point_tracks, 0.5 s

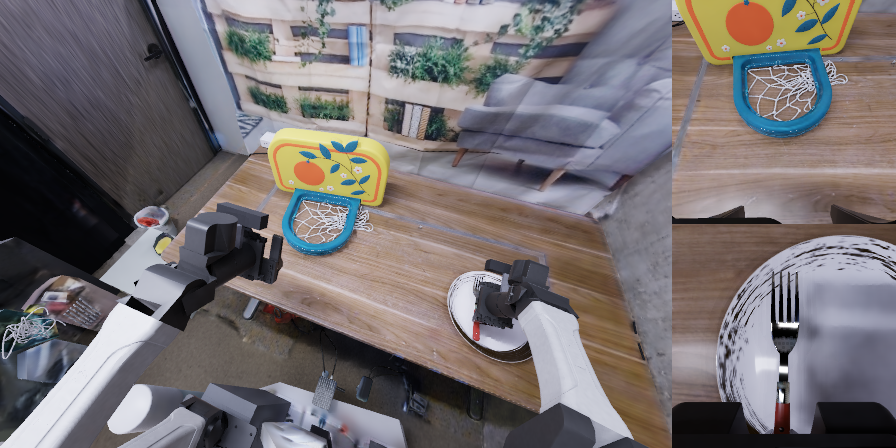R 388 264 663, 9 31 95, 94 29 -18, 12. L -165 87 567, 28 -19 94, 94 27 -22, 74. Camera 750, 0 -59 -81
0: (501.9, 323.8, 0.550)
1: (471.3, 318.2, 0.666)
2: (483.4, 322.3, 0.661)
10: (230.5, 282.0, 0.454)
11: (283.4, 267.0, 0.557)
12: (248.5, 254.9, 0.578)

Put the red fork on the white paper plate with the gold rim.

0: (512.2, 322.5, 0.557)
1: (486.2, 318.3, 0.671)
2: (493.8, 322.3, 0.665)
